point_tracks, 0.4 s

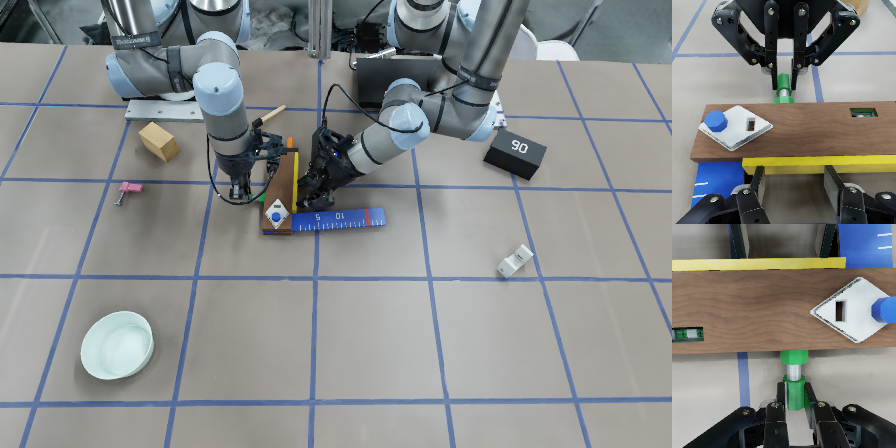R -204 -64 931, -4 53 85, 1 85 -53, 20. L -77 -70 939, -70 37 61, -1 -86 51, 56. Camera 803, 5 -51 -86
0: (236.7, 160.2, 0.830)
1: (246.2, 188.4, 0.942)
2: (244.3, 202.8, 0.921)
10: (339.4, 169.4, 0.866)
11: (302.5, 179.5, 0.958)
12: (301.4, 207.3, 0.919)

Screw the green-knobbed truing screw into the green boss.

0: (234.9, 181.8, 0.812)
1: (245.5, 190.6, 0.932)
2: (245.0, 200.9, 0.929)
10: (339.5, 169.4, 0.866)
11: (302.5, 179.5, 0.958)
12: (301.4, 207.3, 0.920)
